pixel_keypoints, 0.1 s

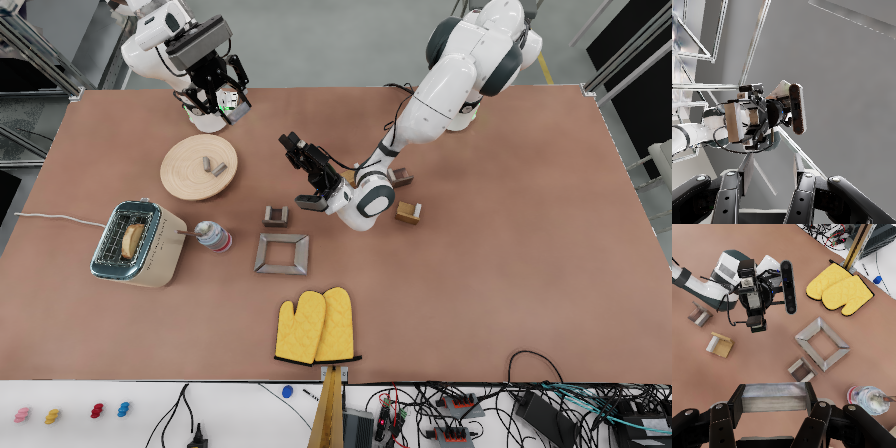R -233 -264 625, 36 58 73, -64 72 -26, 62. L -116 -207 640, -59 -58 -56, 62 12 -77, 44. Camera 931, -1 -35 -94

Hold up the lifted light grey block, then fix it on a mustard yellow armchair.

R379245448424317448412335463 L483424500460370496445375504
